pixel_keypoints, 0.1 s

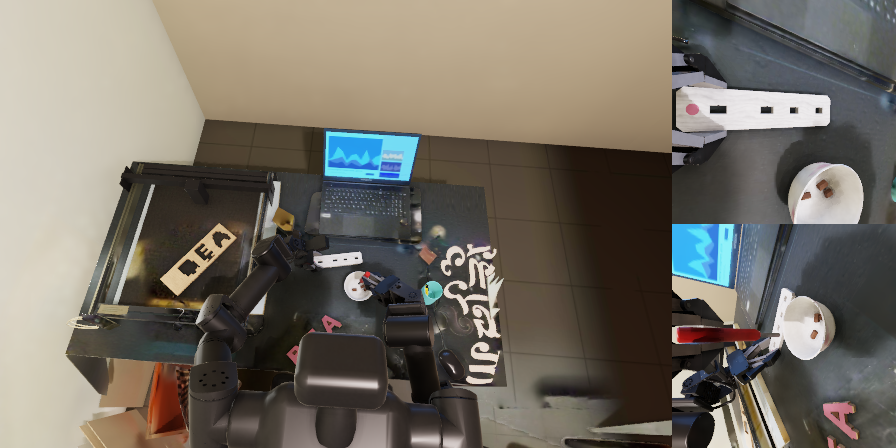R 104 174 1201, -56 -26 79, -77 53 -37, 16. L -67 140 1413, 49 31 81, 12 90 -41, 46. Camera 1363, 2 -41 -91

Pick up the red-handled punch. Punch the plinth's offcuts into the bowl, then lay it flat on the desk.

R558604502534578499530584504 L464544500482559507482551494
